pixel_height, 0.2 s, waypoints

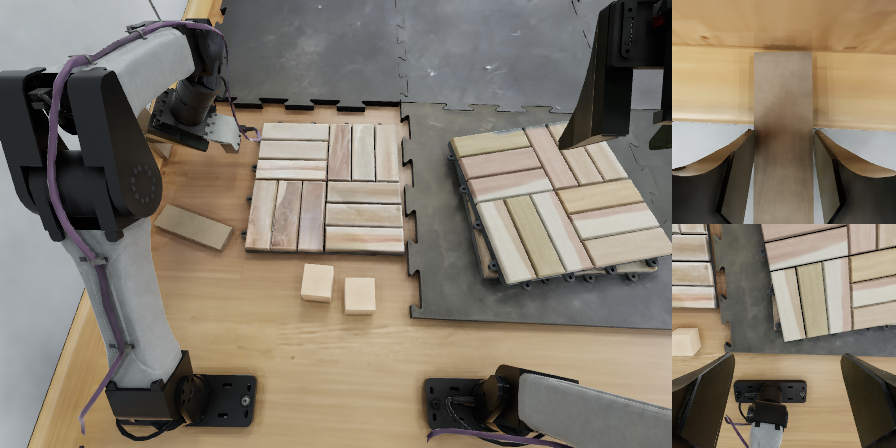R 277 251 205, 0 89 46, 100 0 -1, 87. L -354 482 416, -60 80 6, -4 4 -100, 47. Camera 560, -1 92 40, 100 1 0

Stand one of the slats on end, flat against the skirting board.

R616135310 L155132076495500502455
